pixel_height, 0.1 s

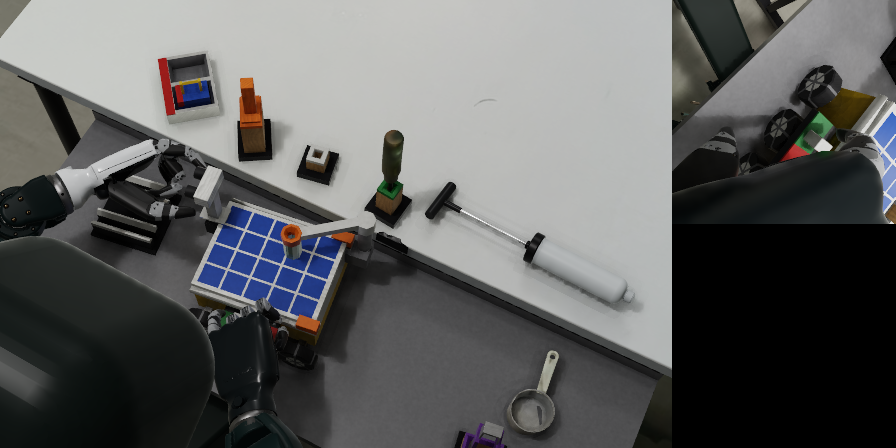R -125 1200 411, -19 91 38, -35 -42 83, 83, tips -22 77 172, -22 179 184, -35 84 132, -58 91 125, -76 101 110. L -178 1126 595, 94 -8 -34, 34 0 94, 43, tips 34 75 176, 42 155 192, 45 88 133, 67 94 123, 84 103 107. Camera 1214, 0 90 44, 100 0 0

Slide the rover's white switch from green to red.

R248354004499501500498t500500500 L209197089501499499498t500500500
